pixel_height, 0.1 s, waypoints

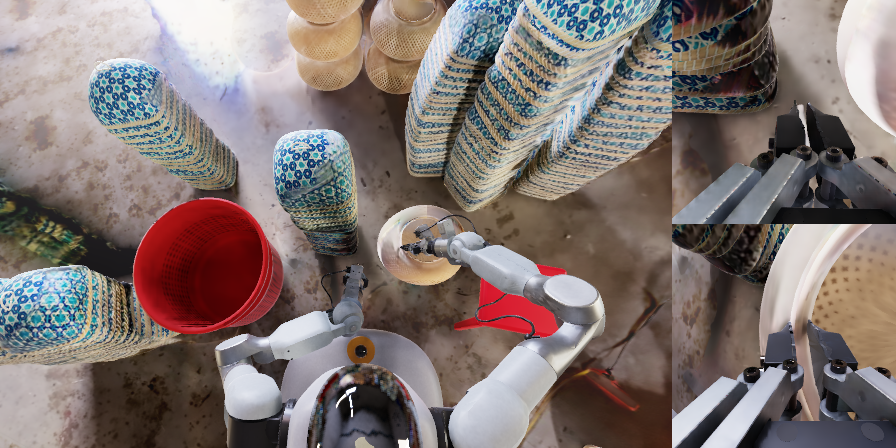R 179 1291 302, -57 80 20, 80 47 38, 10. L 4 1310 236, 12 72 68, 99 0 -17, 6. Camera 1507, -6 95 30, 100 6 0

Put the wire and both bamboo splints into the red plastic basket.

R399255216500500501490 L350267246504492500494
